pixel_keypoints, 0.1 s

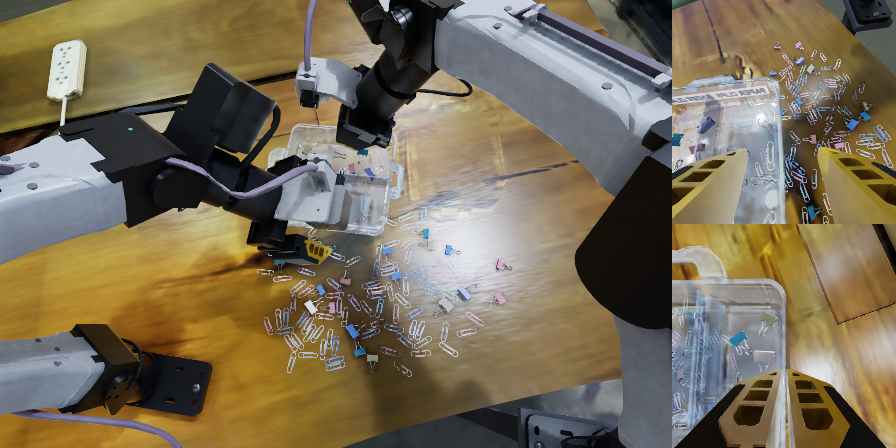R 12 -129 542, -42 29 86, 15 -91 38, 2. L -12 0 480, 73 31 61, -18 95 -27, 60. Camera 563, -7 -37 -92

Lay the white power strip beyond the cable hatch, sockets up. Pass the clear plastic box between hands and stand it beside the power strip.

R553292500507375502510360499 L409452508484542515494460512
